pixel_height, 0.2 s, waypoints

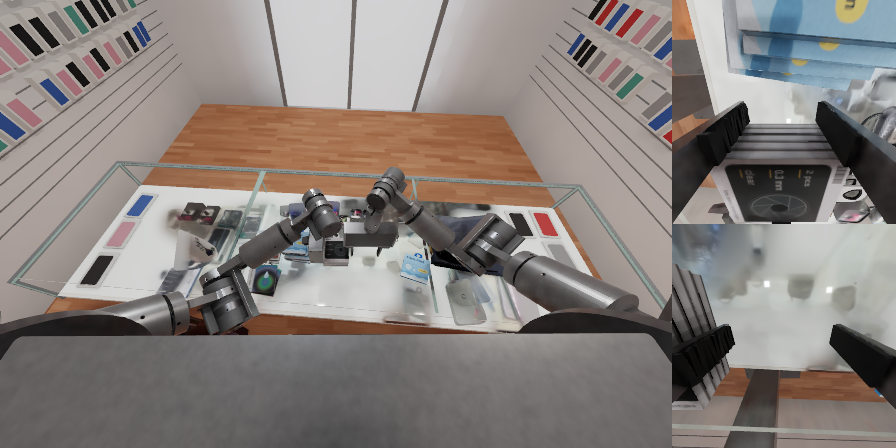R 108 751 382, 0 100 0, 100 0 -1, 89. L -58 751 385, 0 100 0, 1 0 100, 62. Base. Head 0 56. Camera 768, 0 83 56, 100 0 0

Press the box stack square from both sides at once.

R365253016500500500498 L320252016500500500499 B500500500 E500500
